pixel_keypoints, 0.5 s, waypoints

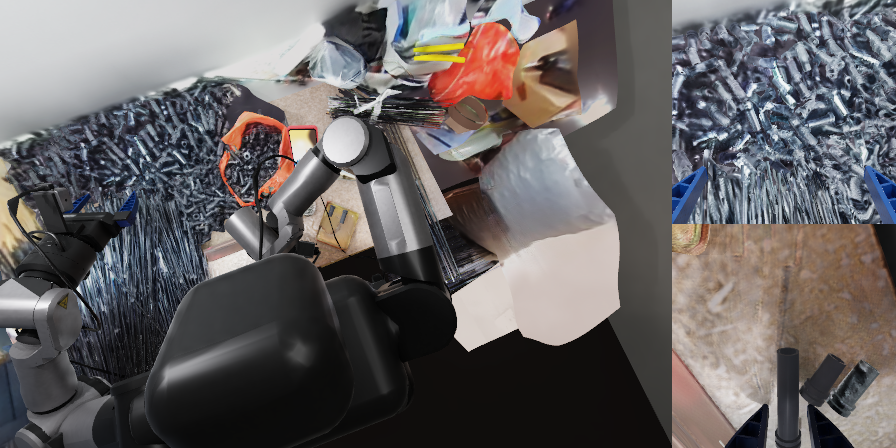R -162 73 855, 0 15 99, -12 98 -15, 24. L -516 -58 663, -5 -71 71, 100 -6 1, 102. Camera 875, -1 -16 -99

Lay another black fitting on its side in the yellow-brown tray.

R437532502447532500445542504
